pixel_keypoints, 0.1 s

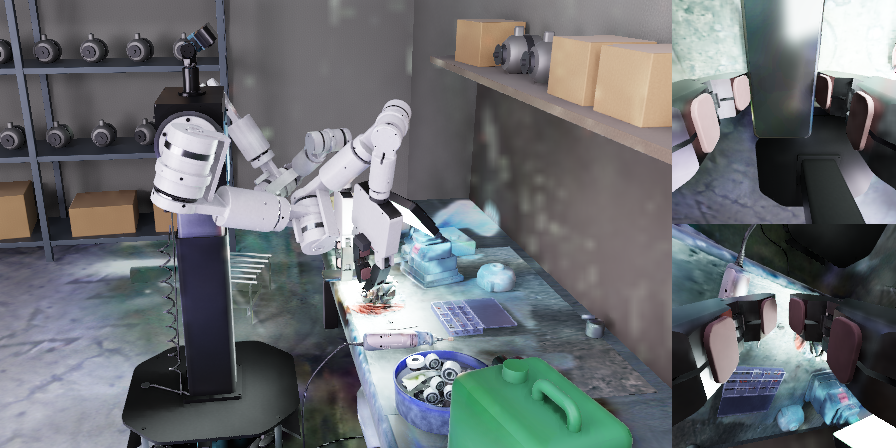R 82 153 1737, -6 76 65, -46 -60 65, 24. L 26 159 2190, 0 94 35, 13 35 -93, 77. Camera 914, 0 -94 -34

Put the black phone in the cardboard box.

R536537500537598499526579502 L507522500509581502505564498
